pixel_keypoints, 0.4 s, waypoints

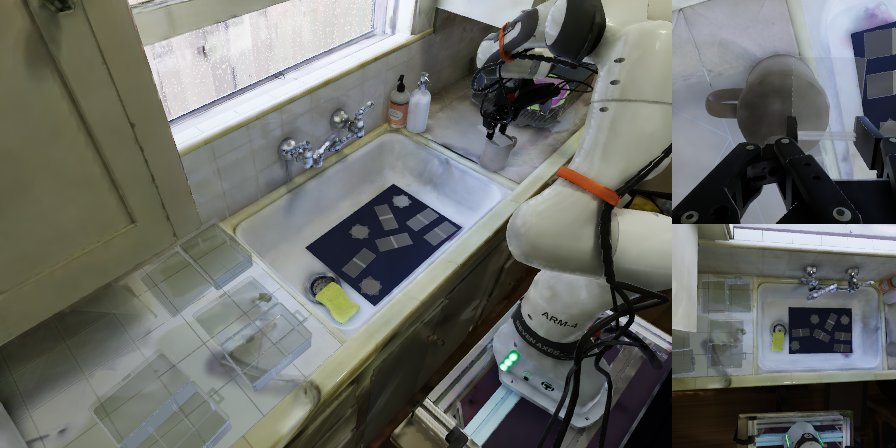R 477 -270 1278, -1 70 71, -87 34 -35, 46. Camera 868, 0 -69 -73

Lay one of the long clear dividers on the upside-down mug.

R671318508663370503656374514
